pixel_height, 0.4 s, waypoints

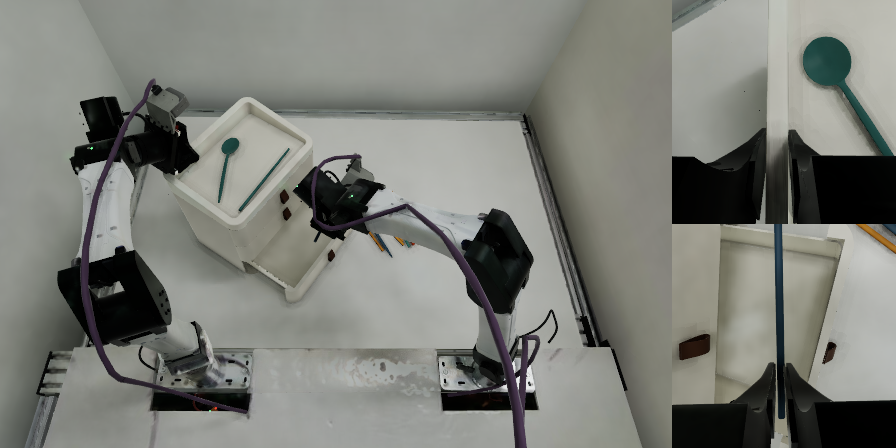R -11 822 475, -8 82 56, 87 33 -37, 5. L -294 697 575, 49 51 71, 83 -2 -56, 16. Camera 964, 2 87 50, 100 -2 0

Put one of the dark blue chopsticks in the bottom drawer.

R298242099500519514495 L191152267500500500484
